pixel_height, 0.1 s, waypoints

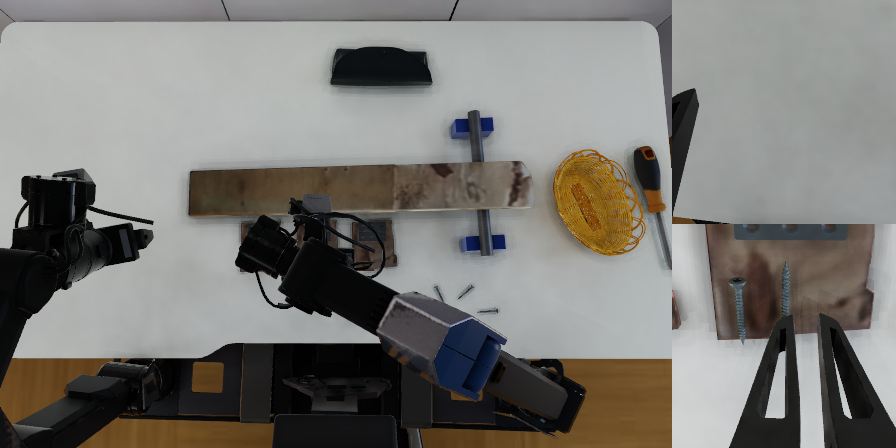R -27 803 59, 1 98 19, 100 -1 1, 12. L -324 720 79, -4 97 25, 98 0 18, 94. Camera 840, 0 99 14, 100 0 0

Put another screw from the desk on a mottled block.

R327263072501500502504 L115241121500501500501
